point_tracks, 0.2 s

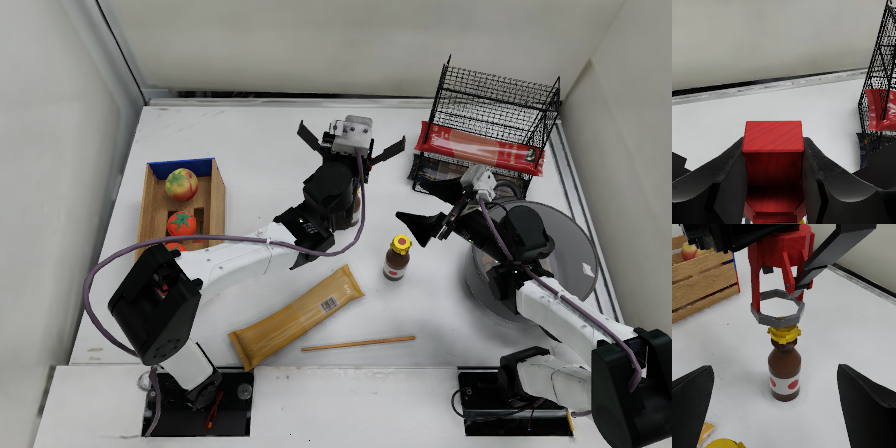R 147 -46 854, -80 -57 20, 60 -69 40, 80. L 28 -155 851, 17 -87 45, 98 17 -5, 32. Camera 951, 1 -49 -87
0: (470.1, 236.3, 0.829)
1: (400.5, 217.9, 0.834)
2: (428.6, 182.0, 0.874)
10: (340.2, 195.1, 0.797)
11: (364.7, 142.7, 0.850)
12: (337.1, 138.2, 0.852)

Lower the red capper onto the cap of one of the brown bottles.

0: (470.0, 236.4, 0.829)
1: (400.4, 217.9, 0.834)
2: (428.7, 182.0, 0.874)
10: (342.5, 193.6, 0.791)
11: (358.4, 137.6, 0.840)
12: (347.7, 136.2, 0.841)
